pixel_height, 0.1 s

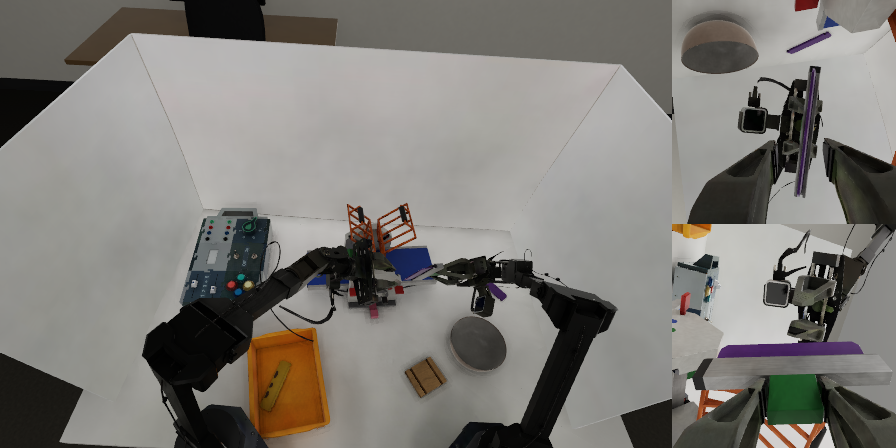R 274 748 447, -99 -13 -10, 15 -94 -29, 32. L 158 725 419, 83 54 14, -6 -16 99, 29. Camera 980, 2 78 62, 100 -3 0

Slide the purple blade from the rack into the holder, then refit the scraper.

R430263232538493478468 L365291218483499509504
